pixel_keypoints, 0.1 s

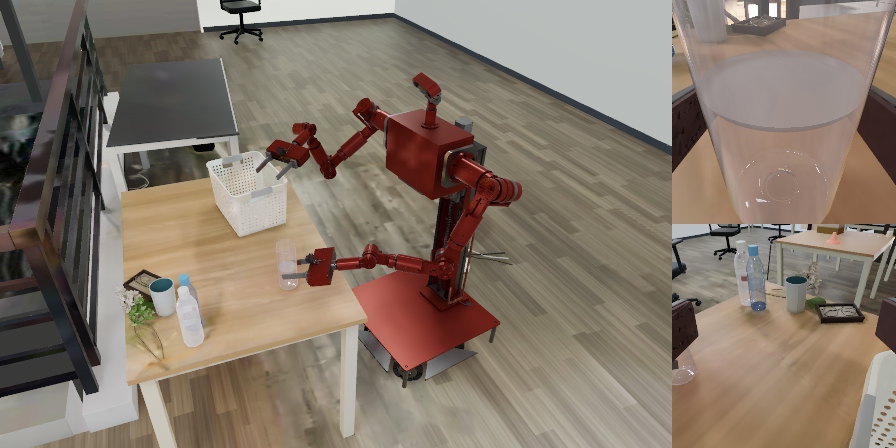R -262 -200 1974, -53 66 -54, -84 -31 45, 94. L -175 167 1840, -97 12 23, 13 -57 81, 68. Base. Head -14 34. Camera 1260, 0 -83 -56

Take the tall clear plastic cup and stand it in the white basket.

R451397500445430500422418500 L483550488454546485450563492 B500500500
